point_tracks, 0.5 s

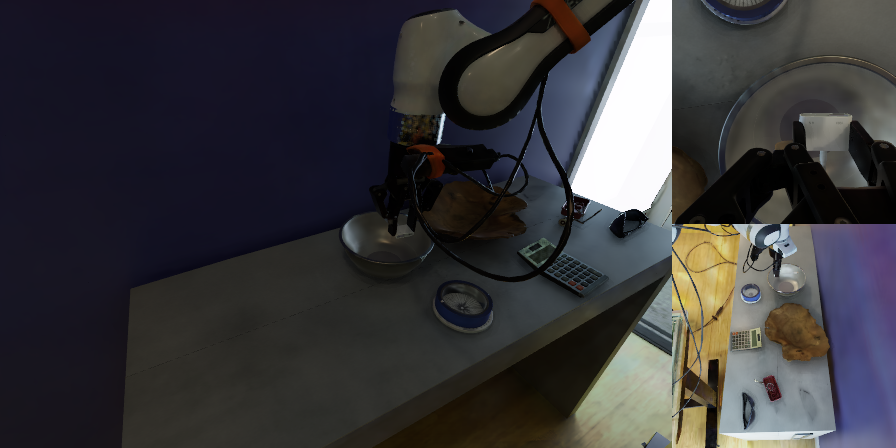R 126 6 624, 0 86 51, -95 16 -27, 37. Camera 458, -1 -85 -53
0: (409.5, 167.7, 0.563)
1: (415.1, 224.8, 0.632)
2: (388.5, 229.5, 0.617)

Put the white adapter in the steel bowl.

0: (402.2, 172.4, 0.573)
1: (401.0, 228.6, 0.640)
2: (391.9, 230.5, 0.635)
